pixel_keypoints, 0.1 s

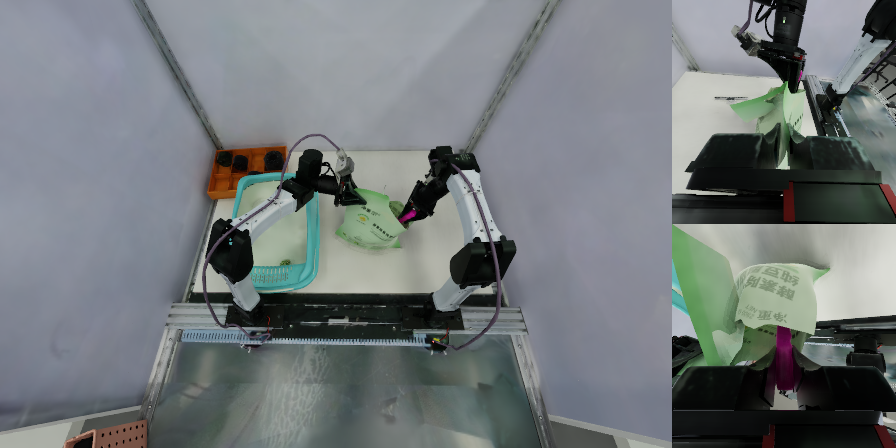R 221 -22 844, -37 40 84, 80 59 7, 20. L 86 -78 831, 99 17 3, -12 78 -61, 10. Camera 970, -3 -49 -87

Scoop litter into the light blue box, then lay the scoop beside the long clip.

R592466497566491497570496494 L491452501528465509528458501
